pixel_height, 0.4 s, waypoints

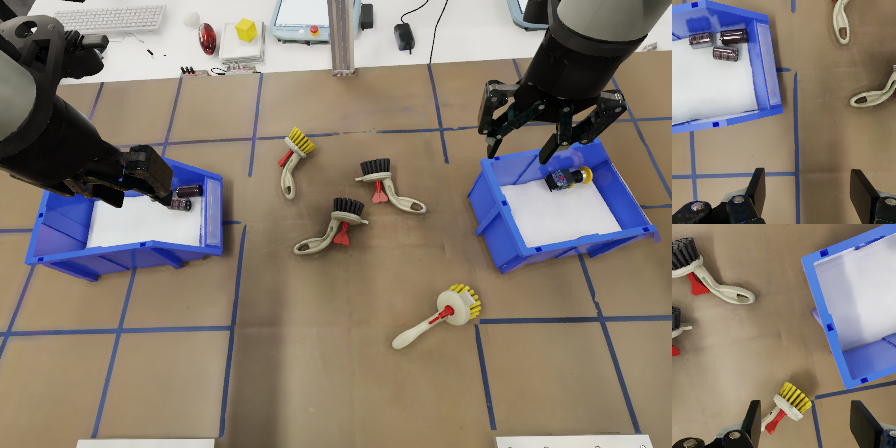R 221 374 265, -1 99 -10, 98 -1 -19, 63. L -259 342 195, 3 99 11, 100 -3 -1, 61. Camera 687, -5 91 41, 100 6 0

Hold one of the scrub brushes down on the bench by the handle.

R518153314503594492450 L231224220510572492487
